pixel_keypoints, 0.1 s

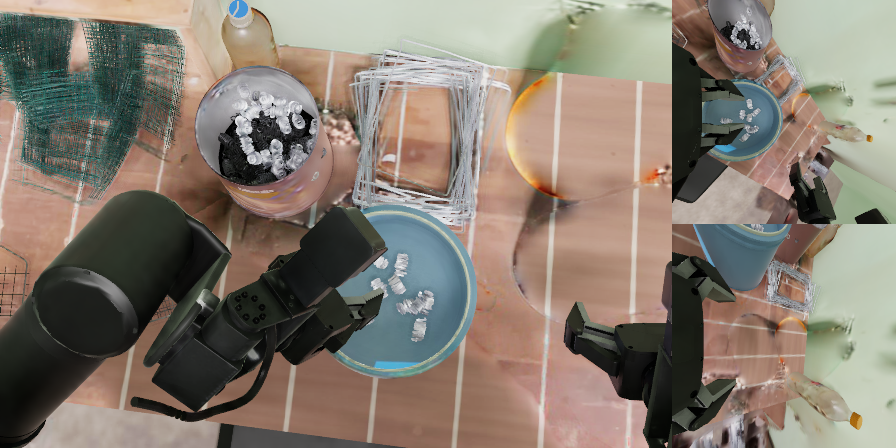R 304 85 786, 7 -43 90, 100 0 -8, 107. L 18 57 740, 51 -15 85, 60 77 -22, 37. Camera 984, -4 -19 -98

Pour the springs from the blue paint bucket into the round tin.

L482647494562649497533580497
